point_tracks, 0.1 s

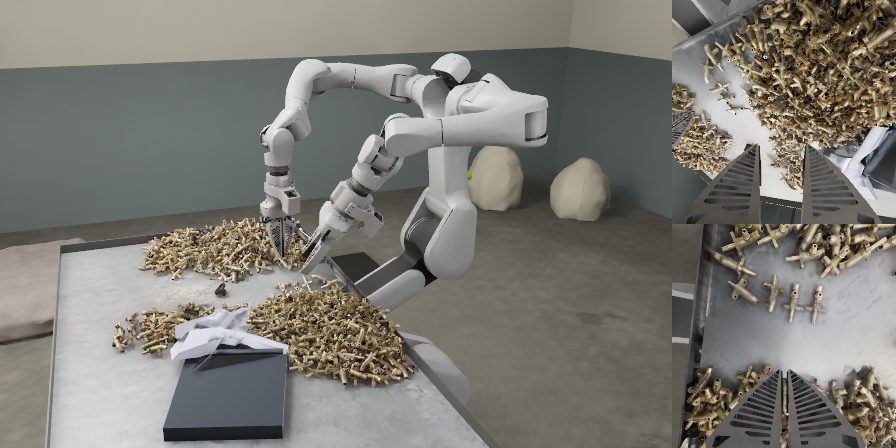R -157 83 1925, 1 94 35, -87 18 -47, 5. L -71 90 1612, -52 71 48, 1 57 -82, 56. Camera 804, 0 -94 -34
0: (280.3, 213.7, 1.883)
1: (285.7, 251.9, 1.931)
2: (277.9, 253.6, 1.919)
10: (332.2, 226.1, 1.554)
11: (306.2, 270.8, 1.581)
12: (307.0, 251.6, 1.643)

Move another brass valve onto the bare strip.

0: (280.4, 210.5, 1.875)
1: (284.9, 249.2, 1.921)
2: (278.7, 250.5, 1.912)
10: (332.2, 226.2, 1.554)
11: (306.2, 270.9, 1.580)
12: (307.0, 251.5, 1.643)
